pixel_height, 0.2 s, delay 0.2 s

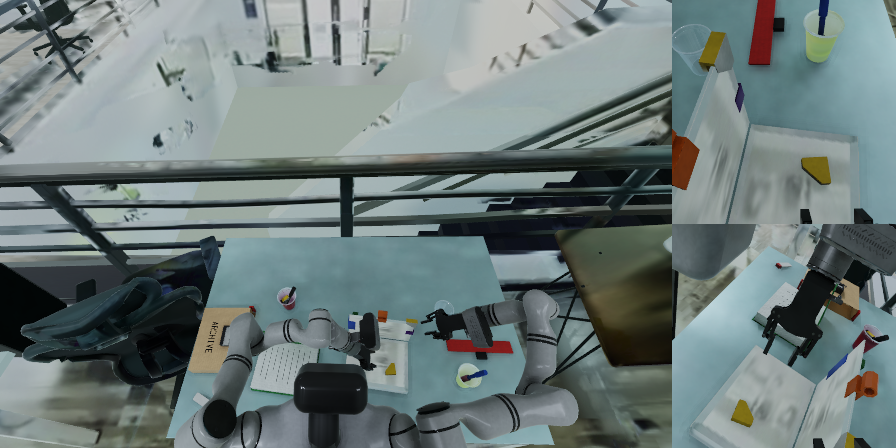R 254 971 362, -70 71 11, -26 -39 88, 30. L 83 1076 302, 46 89 0, 0 0 -100, 40. Camera 1233, -2 78 62, 100 3 0

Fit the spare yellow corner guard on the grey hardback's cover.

R428327262500500500499 L374363122500497505509
